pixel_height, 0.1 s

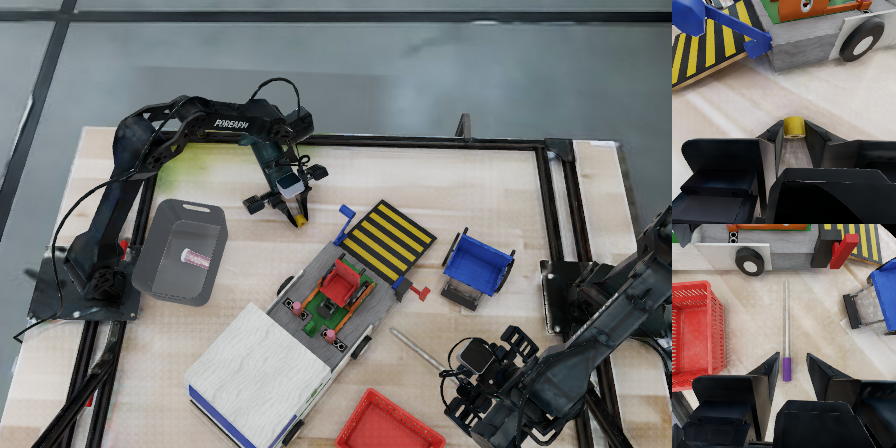R 218 930 153, -30 90 31, 66 -4 75, 32. L -85 1001 479, 36 71 -61, -85 -1 -52, 21. Camera 1013, -1 91 42, 100 1 0

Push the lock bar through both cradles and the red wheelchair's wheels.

R486392059501497508501 L299219012500500500479
